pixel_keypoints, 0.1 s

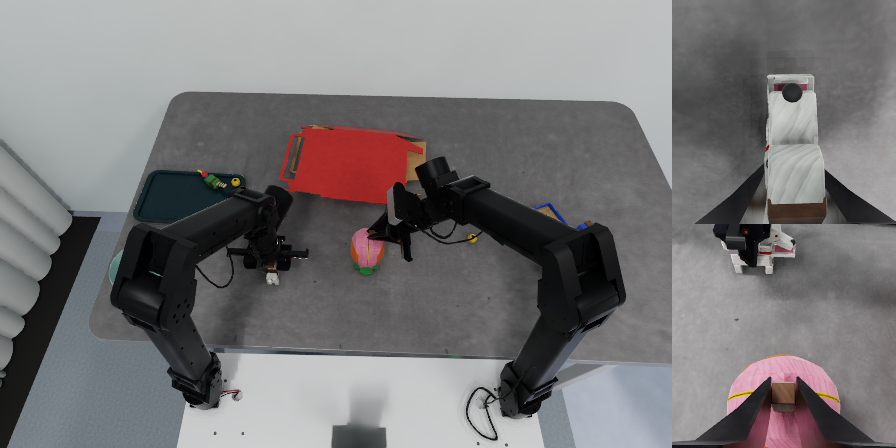R 80 21 875, -77 33 55, 2 -85 53, 13. L -144 105 932, 2 53 85, 100 4 -5, 24. Camera 872, -1 -53 -85

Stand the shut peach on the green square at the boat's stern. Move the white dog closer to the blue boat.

R586486500537521504537509496 L428529499443568501429567499
